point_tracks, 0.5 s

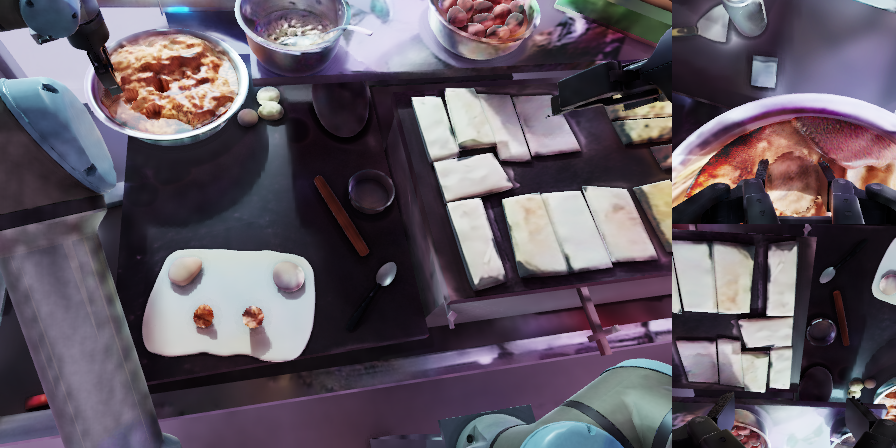R 287 -136 481, -15 0 99, -98 12 -15, 88. L -487 -310 927, -8 45 89, -42 -83 38, 42. Camera 1056, 8 -45 -89
0: (693.7, 64.5, 0.362)
1: (630.9, 99.9, 0.489)
2: (546.3, 107.3, 0.473)
10: (89.1, 35.6, 0.820)
11: (110.1, 72.3, 0.939)
12: (116.2, 92.1, 0.915)

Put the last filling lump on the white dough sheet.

0: (693.7, 64.5, 0.362)
1: (630.9, 99.9, 0.489)
2: (546.3, 107.3, 0.472)
10: (129.1, 60.1, 0.805)
11: (143.6, 94.7, 0.923)
12: (154.2, 114.4, 0.901)
